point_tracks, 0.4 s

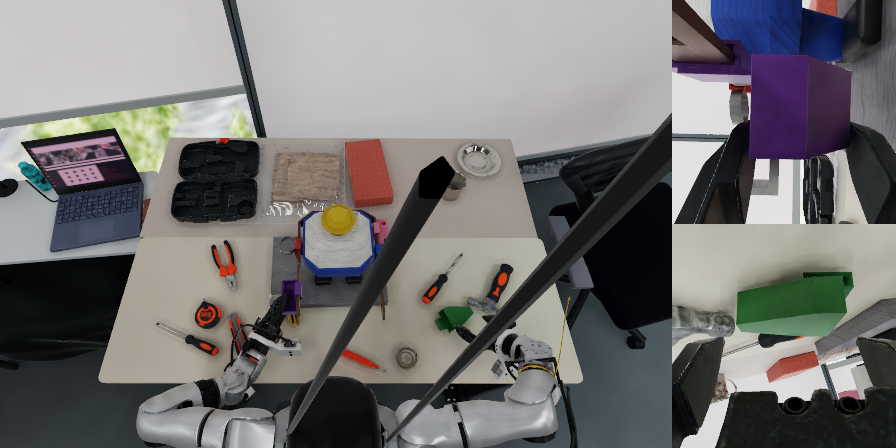R 328 239 924, -42 -18 89, -90 19 -39, 82. L -121 181 901, 44 -78 45, 0 50 87, 42. Camera 981, 0 -49 -87
0: (513.6, 346.6, 0.817)
1: (488.0, 317.3, 0.943)
2: (455.6, 329.7, 0.904)
10: (257.3, 348.4, 0.847)
11: (286.0, 305.4, 0.928)
12: (283.0, 296.9, 0.874)

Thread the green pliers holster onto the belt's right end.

0: (513.6, 346.6, 0.817)
1: (488.0, 317.3, 0.943)
2: (455.6, 329.6, 0.904)
10: (257.4, 338.9, 0.857)
11: (284.9, 294.1, 0.918)
12: (284.0, 291.3, 0.901)
